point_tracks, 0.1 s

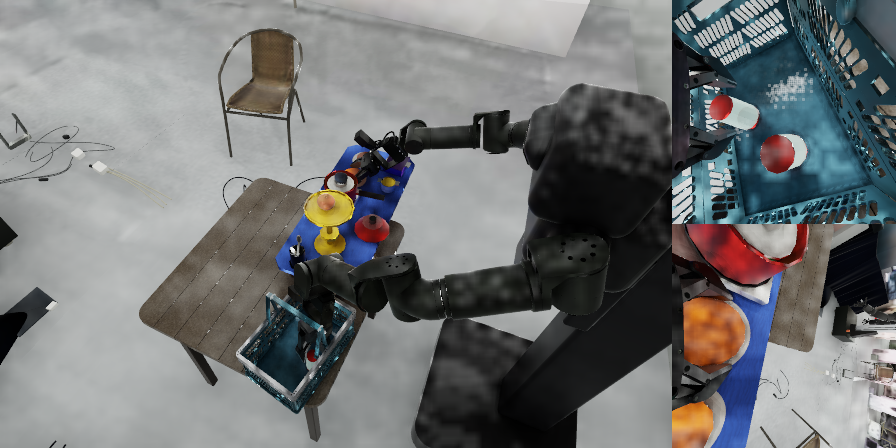R 57 -187 1551, -73 35 58, 16 -74 65, 81. L -68 370 1163, -10 87 49, 82 -20 53, 57. Camera 1192, 0 -66 -75
0: (375.4, 161.3, 1.481)
1: (348.9, 184.0, 1.518)
2: (352.5, 166.6, 1.583)
10: (315.8, 321.5, 1.104)
11: (323.7, 347.7, 1.183)
12: (300.9, 357.7, 1.142)

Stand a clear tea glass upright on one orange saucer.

0: (375.4, 161.3, 1.481)
1: (349.6, 180.4, 1.531)
2: (351.8, 170.1, 1.570)
10: (316.0, 323.1, 1.108)
11: (323.7, 349.2, 1.187)
12: (301.4, 359.1, 1.147)
